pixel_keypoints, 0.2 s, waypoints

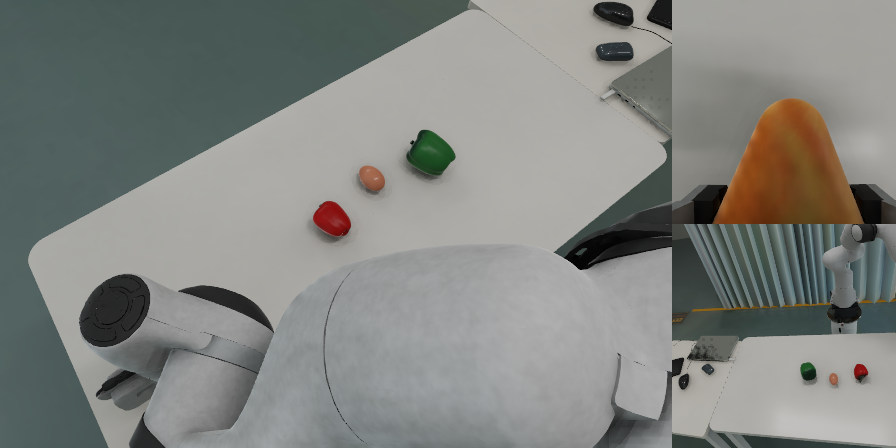R -204 207 647, 0 46 89, 82 -50 26, 66. Camera 755, 0 -46 -89

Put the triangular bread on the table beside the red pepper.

R347667491345722491400668493
